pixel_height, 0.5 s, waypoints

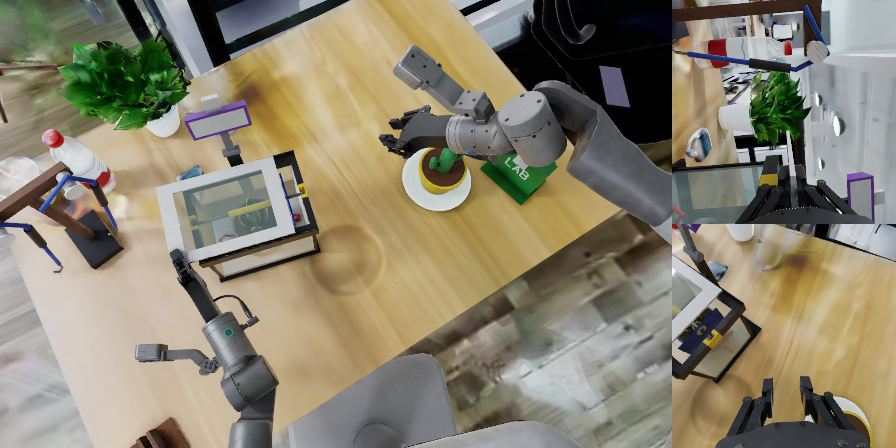R 90 716 393, -59 71 38, 54 0 84, 26. L -278 830 216, -56 0 83, 1 -100 1, 4. Camera 1025, 0 95 31, 100 0 0

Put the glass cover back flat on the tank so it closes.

R391132309500500500501 L177256184500499499496
